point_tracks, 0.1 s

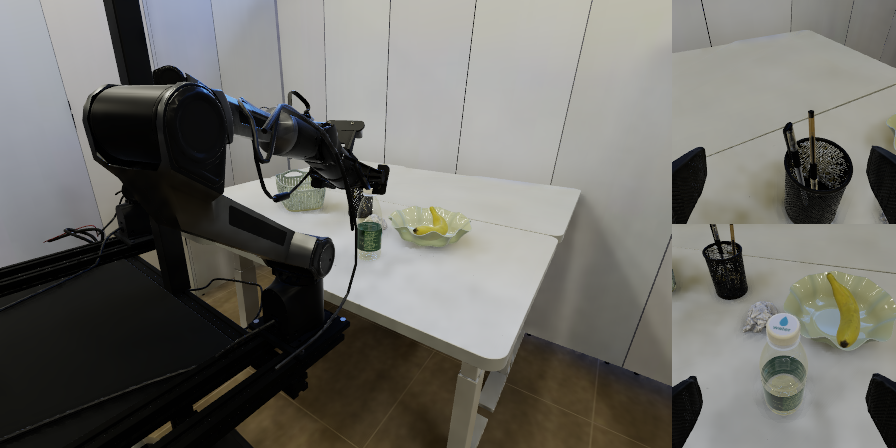R 44 -81 699, 37 18 91, 91 14 -39, 99. L -15 -224 1067, 89 14 44, 38 31 -87, 99. Camera 376, -1 -93 -36
0: (335.9, 164.3, 0.589)
1: (331.0, 181.3, 0.722)
2: (385.9, 187.0, 0.676)
10: (294.7, 142.4, 1.015)
11: (338.5, 154.5, 1.015)
12: (324.5, 149.4, 1.119)

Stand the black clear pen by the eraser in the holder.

0: (335.9, 164.3, 0.589)
1: (330.9, 181.4, 0.723)
2: (385.9, 187.0, 0.676)
10: (273.4, 135.7, 1.006)
11: (316.7, 151.8, 1.012)
12: (303.2, 147.5, 1.115)
